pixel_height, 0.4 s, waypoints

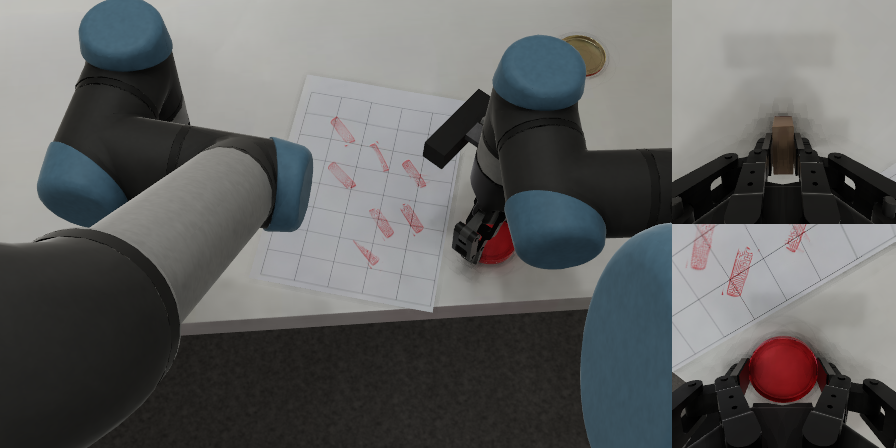R 176 901 496, -1 100 0, 66 1 75, 58. L -184 886 526, 0 100 0, 79 0 62, 17. Camera 919, 0 87 49, 100 0 0

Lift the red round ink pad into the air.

R492229026500500500492 L174205030500500500525
